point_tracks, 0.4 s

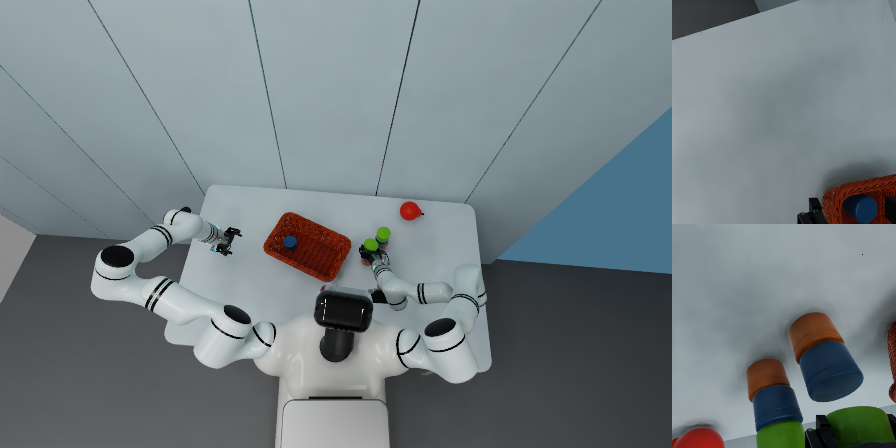R 128 95 1321, -13 -35 93, -97 -13 -19, 50. L -353 66 1201, 12 21 97, 47 -87 13, 61. Camera 1336, 2 -46 -89
0: (377.6, 263.7, 1.210)
1: (378.7, 250.3, 1.327)
2: (361.0, 248.0, 1.314)
10: (217.5, 237.2, 1.085)
11: (239.2, 232.9, 1.206)
12: (227.3, 253.6, 1.196)

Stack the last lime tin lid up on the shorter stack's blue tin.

0: (378.1, 267.1, 1.222)
1: (374.0, 250.8, 1.333)
2: (366.5, 251.3, 1.329)
10: (217.5, 237.2, 1.085)
11: (239.3, 232.7, 1.206)
12: (227.3, 253.7, 1.196)
